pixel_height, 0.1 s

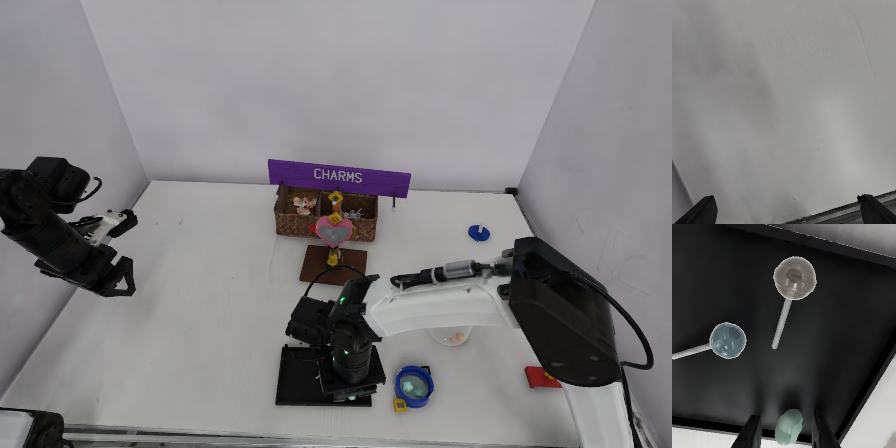R 36 671 303, 1 100 -1, 98 0 21, 28. L -379 512 417, 9 97 24, 94 0 -35, 84. Camera 691, 1 67 75, 100 -2 0

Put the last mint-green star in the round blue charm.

R349393019500500500477 L107282178500500500501
